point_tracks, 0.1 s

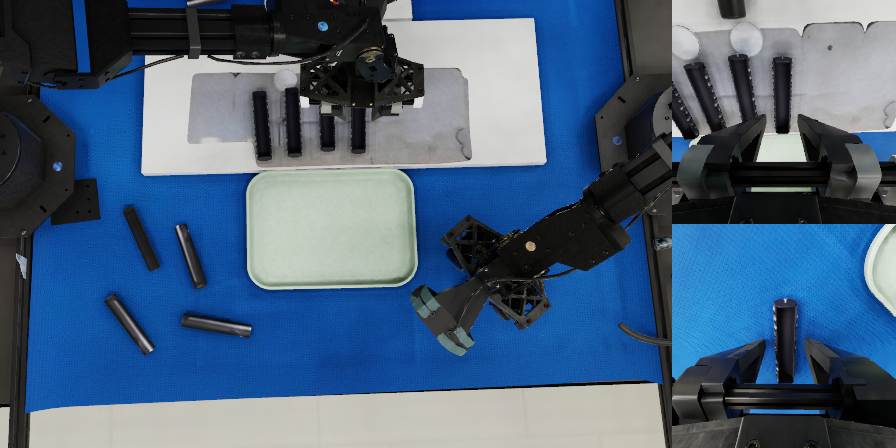R 200 74 910, 0 19 98, -65 -75 14, 42. L 32 -154 895, 0 21 98, 100 0 0, 32. Camera 925, 0 -19 -98
0: (503.8, 266.7, 0.792)
1: (497.2, 295.2, 0.906)
2: (466.6, 260.9, 0.915)
10: (362.9, 71.7, 0.778)
11: (378.8, 110.2, 0.895)
12: (340.0, 110.0, 0.895)

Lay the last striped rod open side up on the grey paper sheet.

0: (503.5, 264.5, 0.800)
1: (499.7, 291.2, 0.914)
2: (469.2, 257.2, 0.923)
10: (363.0, 71.7, 0.778)
11: (379.1, 110.1, 0.895)
12: (340.0, 109.9, 0.895)
